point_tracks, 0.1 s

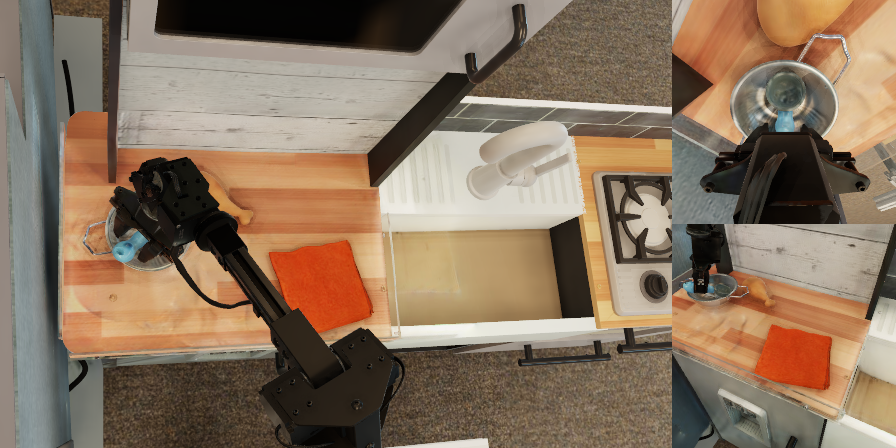R -225 16 839, -43 38 82, 70 71 4, 30. Camera 1025, 29 -25 -93
0: (163.9, 194.5, 0.740)
1: (122.8, 222.3, 0.837)
2: (153.8, 253.2, 0.840)

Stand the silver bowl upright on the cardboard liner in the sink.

0: (163.2, 194.9, 0.744)
1: (122.9, 221.3, 0.842)
2: (153.1, 252.5, 0.844)
